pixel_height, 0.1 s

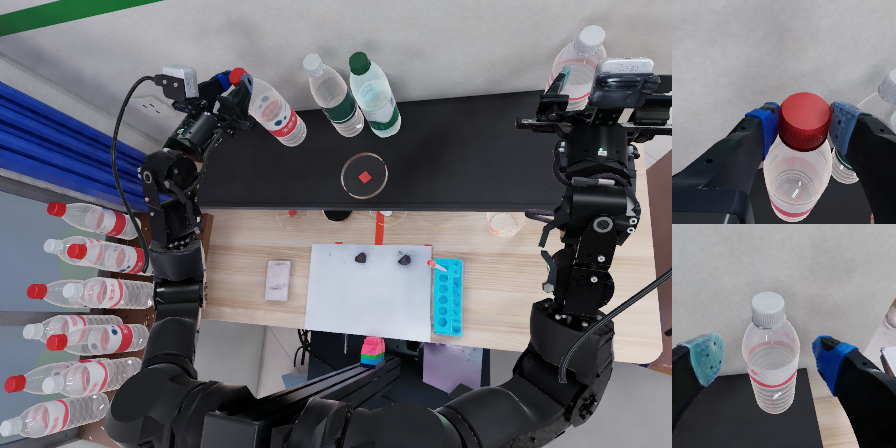R 166 497 290, 20 25 95, 98 0 -21, 56. L -330 475 379, 38 26 89, 92 0 -39, 31. Camera 897, -32 92 23, 95 33 0

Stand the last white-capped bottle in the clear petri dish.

R593051383501500500501 L219100419499496500469
